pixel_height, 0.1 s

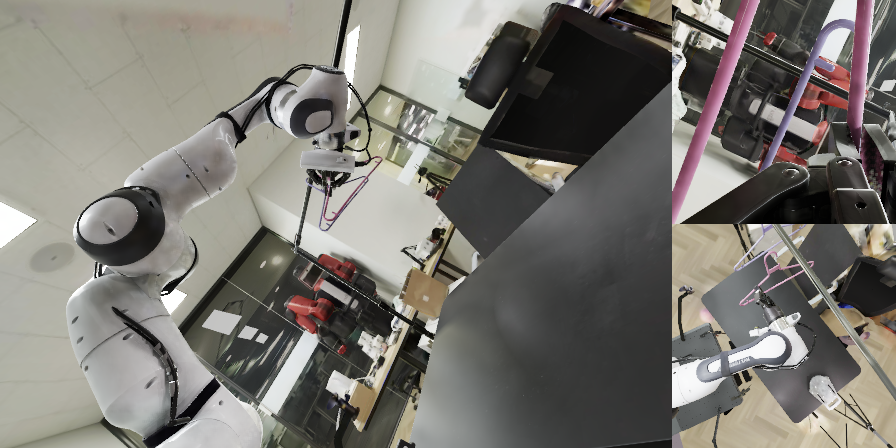R 322 -223 745, -34 18 92, -41 -91 3, 6. Camera 378, 30 -19 93, 52 85 0

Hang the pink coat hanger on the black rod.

R312190659517493508494
